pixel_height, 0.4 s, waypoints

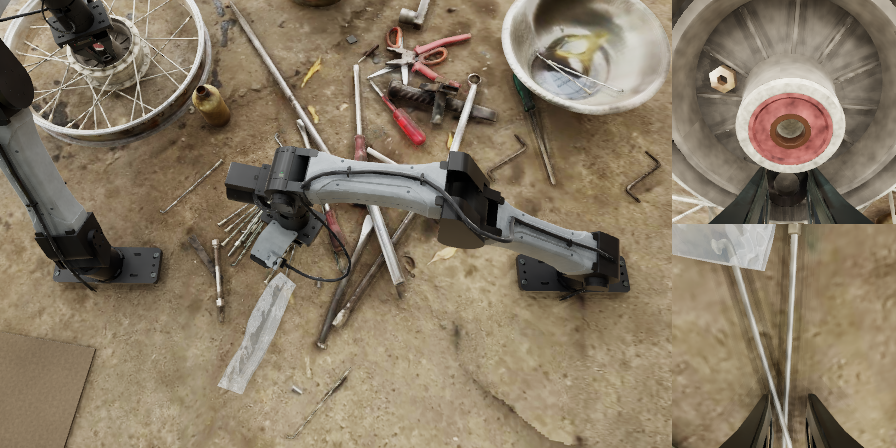R -91 765 207, -9 98 -15, -88 0 48, 22. L -481 679 570, -1 100 0, 90 1 44, 25. Camera 767, -1 96 29, 100 1 0

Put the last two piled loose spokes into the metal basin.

R296237000500500499499 L106056083499501498496
